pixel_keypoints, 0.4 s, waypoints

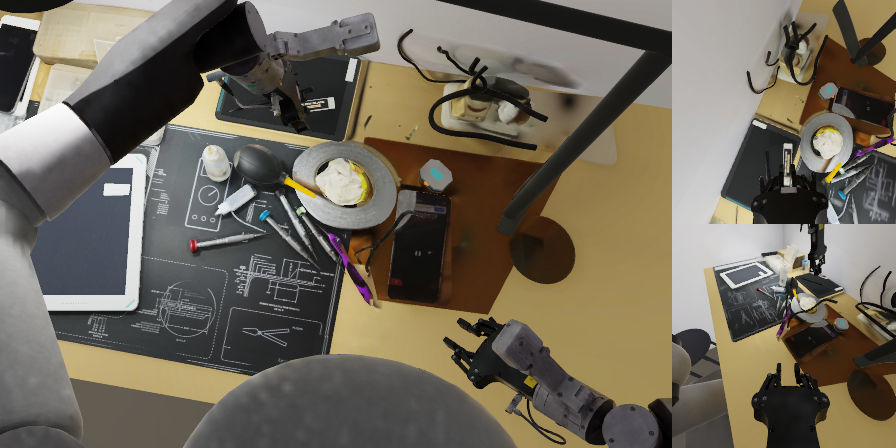R 168 151 1001, -65 -36 67, 62 -76 18, 24. L -51 -172 1078, 30 14 94, 21 96 -21, 13. Camera 1096, 0 -23 -97

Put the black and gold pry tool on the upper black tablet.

R705738500622688501639653500 L439295553471340549468322547
